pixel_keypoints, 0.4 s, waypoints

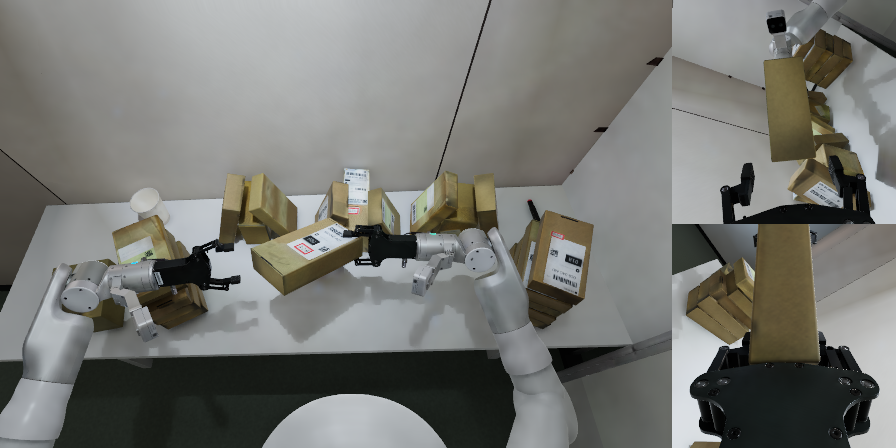R 31 45 799, -100 -2 7, -2 -87 -49, 48. L -206 79 740, 98 -13 16, 3 85 52, 70. Camera 1030, -4 -50 -87

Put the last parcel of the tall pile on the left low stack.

R571528496514533481514519507 L331574500399588502391530498
